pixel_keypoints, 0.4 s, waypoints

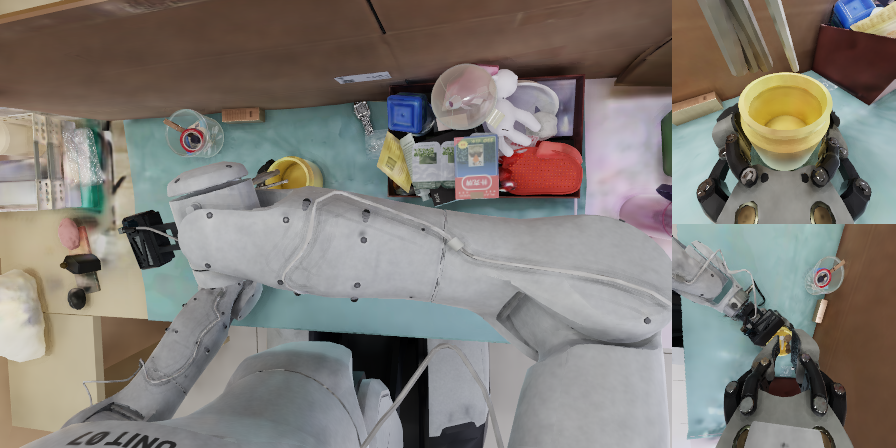R -162 -39 628, -25 -15 96, -27 -94 -22, 15. L -70 -86 785, 52 -85 -7, 83 52 -18, 95. Camera 788, -25 7 -97

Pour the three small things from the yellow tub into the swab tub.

R391476501392472498387452503 L430514500480446504447416495
